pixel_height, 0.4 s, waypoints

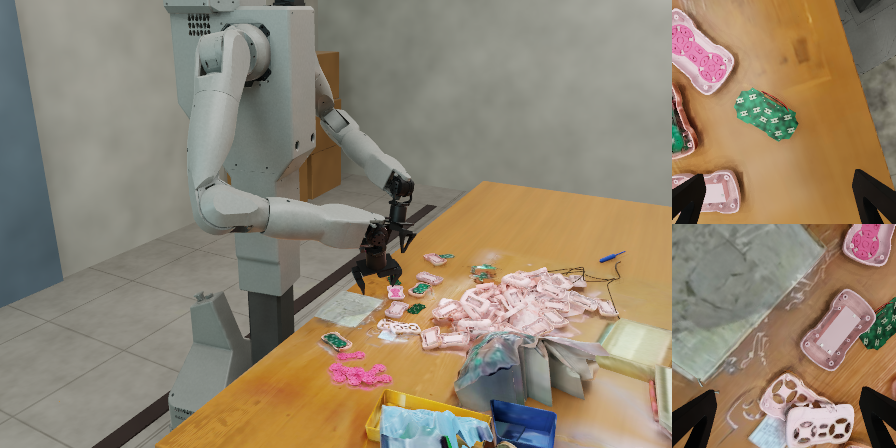R 123 774 1578, 8 95 29, 96 -15 24, 89. L 198 774 1886, -12 96 -24, -63 11 77, 89. Base. Camera 885, 0 34 94, 100 0 0

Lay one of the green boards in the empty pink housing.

R395289089482461500500 L394254092511529489499
